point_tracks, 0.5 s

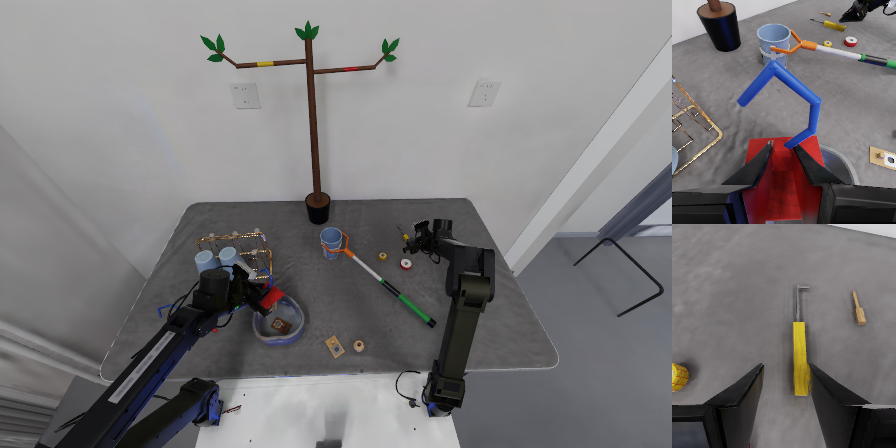R 309 74 1062, -27 0 96, 93 -25 26, 37. L -203 185 762, 48 -6 88, 80 44 -41, 16. Camera 880, 1 -68 -73
0: (430.8, 244.8, 0.946)
1: (406.5, 244.4, 1.055)
2: (418.5, 240.6, 1.069)
10: (231.6, 300.9, 0.657)
11: (270.3, 291.4, 0.755)
12: (261.6, 284.6, 0.770)

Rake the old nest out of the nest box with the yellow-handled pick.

0: (432.9, 244.3, 0.953)
1: (408.9, 244.2, 1.063)
2: (421.4, 240.5, 1.077)
10: (231.7, 300.9, 0.657)
11: (268.3, 289.9, 0.758)
12: (263.6, 286.2, 0.767)
